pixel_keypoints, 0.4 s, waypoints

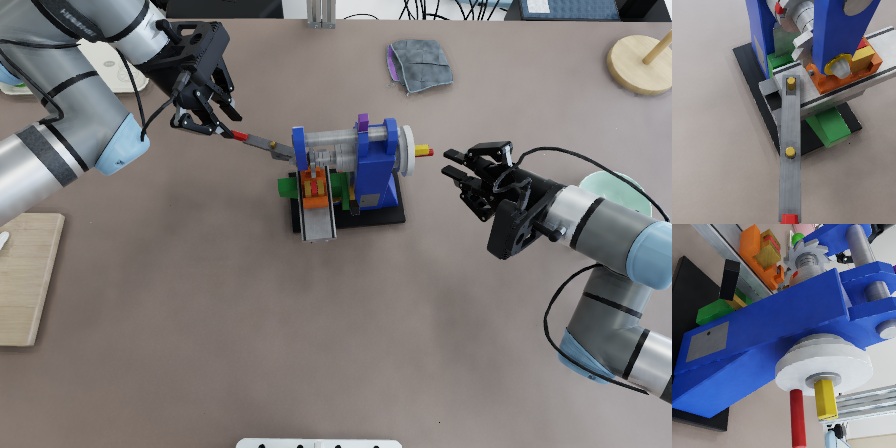R 185 -98 693, -65 -47 59, -4 -76 -64, 29. L -174 -164 709, 40 43 81, -32 89 -32, 32. Camera 774, 1 -34 -94

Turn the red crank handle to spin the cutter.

R654436545591409537594376544 L344274500389369501400334499
